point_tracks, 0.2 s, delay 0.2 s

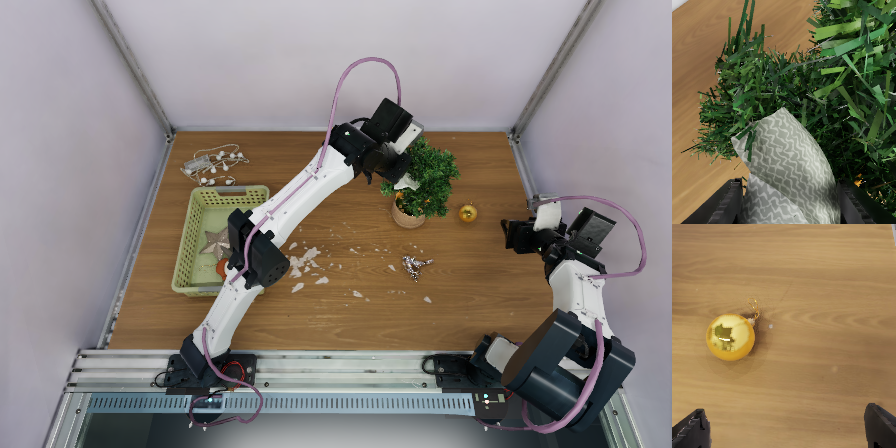R 436 -1 828, -7 -40 91, 100 -7 5, 64. L 143 -143 814, 45 -5 89, 73 59 -34, 39. Camera 849, 0 -51 -86
0: (551.2, 246.3, 0.718)
1: (501.9, 224.7, 0.826)
2: (535.9, 222.1, 0.830)
10: (379.3, 156.9, 0.707)
11: (406.8, 169.9, 0.804)
12: (387.0, 156.7, 0.824)

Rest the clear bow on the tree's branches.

0: (551.3, 246.4, 0.718)
1: (501.7, 224.7, 0.825)
2: (536.0, 222.0, 0.830)
10: (378.7, 156.8, 0.706)
11: (406.2, 170.0, 0.802)
12: (386.9, 157.0, 0.822)
